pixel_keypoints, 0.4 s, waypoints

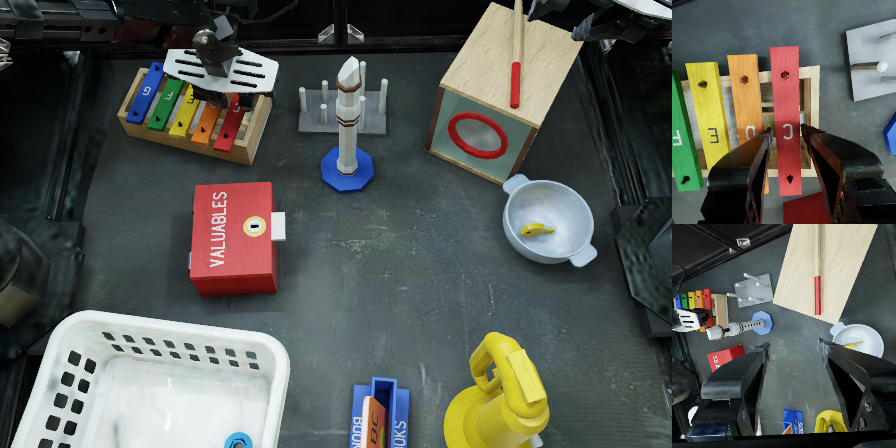R 224 -203 593, -25 1 97, 92 30 23, 45. L -150 -178 878, 6 21 98, 98 19 -10, 27. Camera 770, -1 -45 -89

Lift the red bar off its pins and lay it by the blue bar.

R811132500692180499749220501 L380269502414328502387321502
